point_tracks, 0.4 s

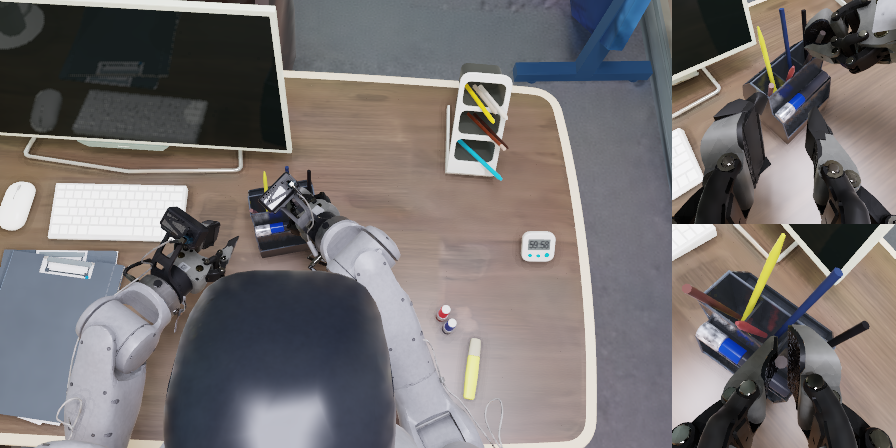R -79 -44 1168, -51 -43 74, 69 -72 6, 6. L -190 22 1072, 53 -57 63, 82 53 -21, 26. Camera 1263, 0 -36 -93
0: (325.7, 228.0, 1.079)
1: (288.5, 205.3, 1.167)
2: (298.3, 195.1, 1.169)
10: (177.1, 281.1, 0.997)
11: (235.8, 244.1, 1.067)
12: (214.8, 229.8, 1.077)

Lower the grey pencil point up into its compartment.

0: (326.3, 223.8, 1.055)
1: (289.4, 199.6, 1.144)
2: (297.0, 191.7, 1.145)
10: (177.1, 281.2, 0.997)
11: (237.2, 245.1, 1.067)
12: (213.4, 228.9, 1.078)
